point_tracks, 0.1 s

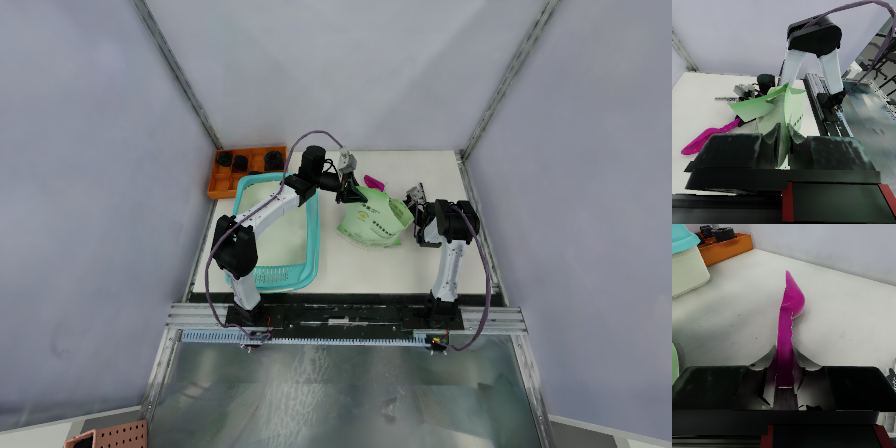R 244 -82 1127, -65 -60 47, 76 -57 32, 21. L 90 -86 837, 98 19 3, -14 78 -61, 11. Camera 970, -3 -49 -87
0: (415.3, 221.5, 1.071)
1: (389.9, 207.3, 1.120)
2: (396.5, 202.1, 1.133)
10: (327.3, 189.6, 0.834)
11: (364.1, 200.5, 0.828)
12: (364.8, 193.5, 0.847)

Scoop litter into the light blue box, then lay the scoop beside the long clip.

0: (420.7, 211.8, 1.010)
1: (395.5, 196.1, 1.067)
2: (399.0, 193.6, 1.073)
10: (327.6, 189.4, 0.835)
11: (364.5, 199.0, 0.833)
12: (364.9, 194.3, 0.845)
